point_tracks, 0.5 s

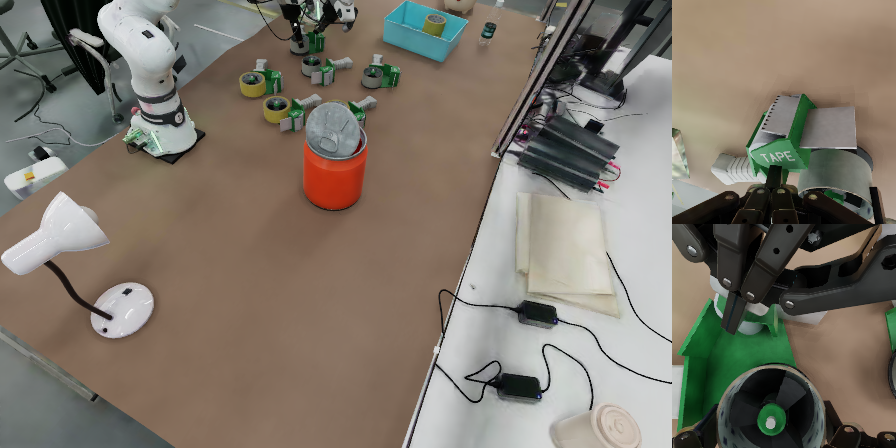R -156 -784 1556, 19 53 83, 23 80 -56, 81. L -84 -831 1554, -51 21 83, -27 88 -38, 0. Camera 863, 6 -58 -81
0: (291.6, 14.0, 1.456)
1: (297.9, 36.2, 1.584)
2: (301.9, 48.2, 1.528)
10: (330.4, 11.7, 1.454)
11: (315.8, 32.7, 1.550)
12: (317.2, 29.5, 1.558)

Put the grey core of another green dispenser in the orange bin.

0: (291.2, 0.0, 1.414)
1: (298.1, 25.1, 1.535)
2: (301.3, 34.4, 1.491)
10: (330.7, 11.1, 1.448)
11: (316.0, 32.3, 1.544)
12: (317.4, 29.1, 1.552)
